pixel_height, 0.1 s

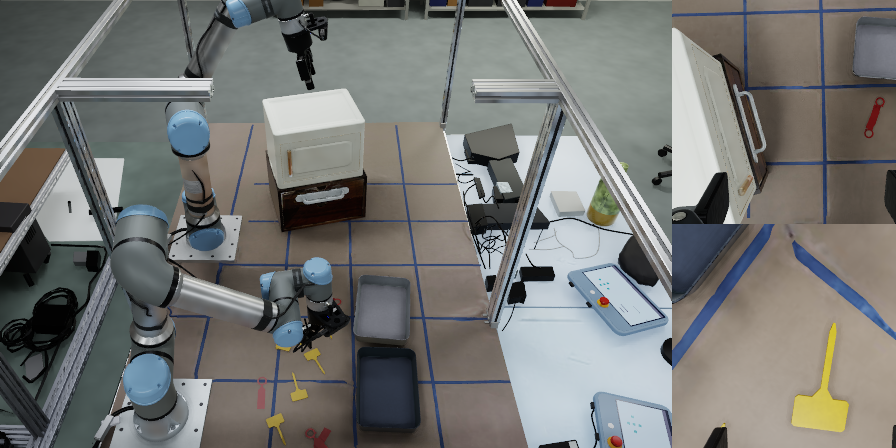R -45 1394 996, 0 100 -1, -79 0 -62, 88. L -71 798 1494, 26 97 0, -1 0 -100, 87. Camera 1490, 0 68 74, 100 0 0

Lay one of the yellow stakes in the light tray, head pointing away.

R312344063500517500500 L312082692500500500501
